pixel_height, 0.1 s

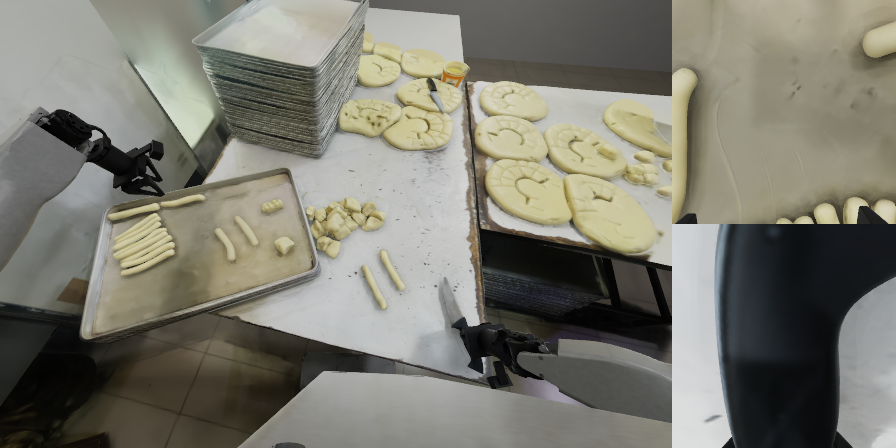R 372 731 61, -3 97 25, -99 1 -14, 30. L -502 516 423, 25 96 10, 39 0 -92, 56. Base. Head 2 60. Camera 765, 0 87 50, 100 0 0

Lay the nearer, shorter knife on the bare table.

R467330034503500500496 L158186250500500500501
